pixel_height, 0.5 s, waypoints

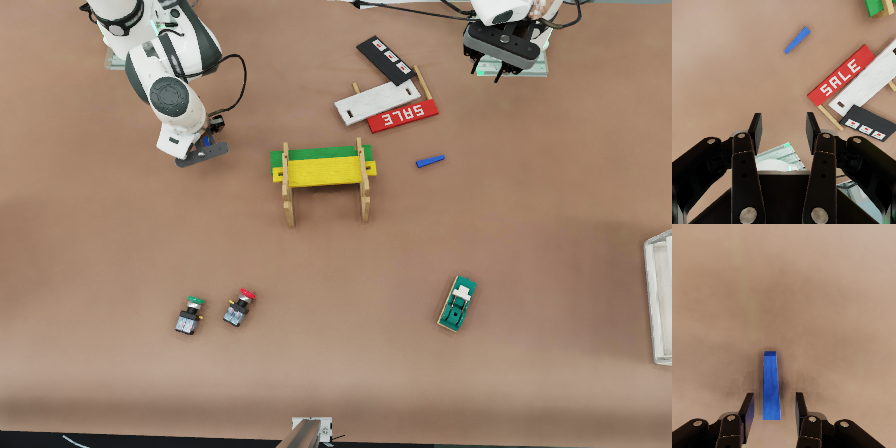R -351 1014 603, -12 94 32, -93 0 -36, 39. L 299 740 587, 0 100 0, -89 0 45, 46. Camera 1033, 0 94 34, 100 0 0

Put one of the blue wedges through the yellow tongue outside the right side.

R204137017501501500499 L487072293500499500501
